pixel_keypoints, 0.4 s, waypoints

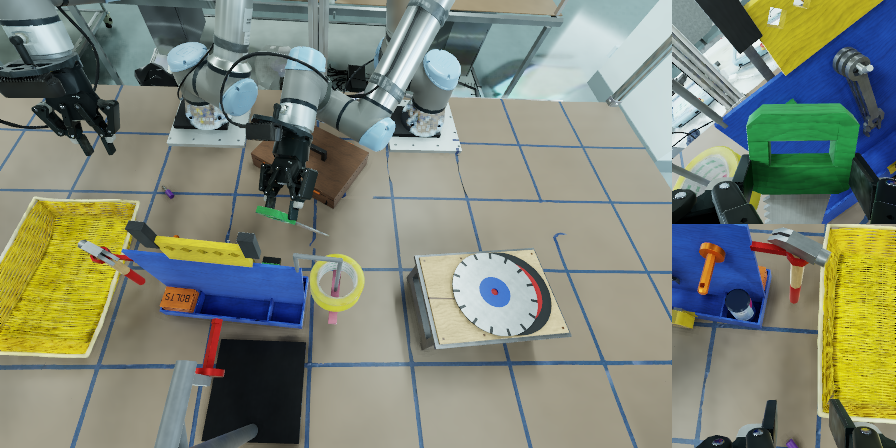R -471 -150 626, -2 75 66, -99 6 -9, 39. L -114 -20 642, -18 98 6, -79 -18 59, 66. Camera 813, 5 -48 -87

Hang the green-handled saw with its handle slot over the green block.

R232294500278387500251389500 L448452590429530500451534576
